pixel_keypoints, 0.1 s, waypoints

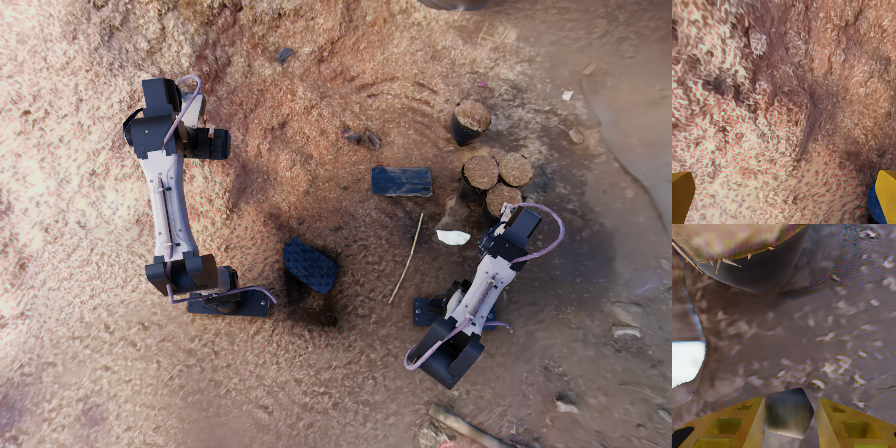R 398 55 1200, 26 -2 96, 91 33 -24, 25. L -296 -173 1058, 4 -10 99, 100 6 -4, 94. Camera 1227, 0 -37 -93

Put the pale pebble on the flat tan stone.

R645508524625506520639501529 L343374500389382500337378500
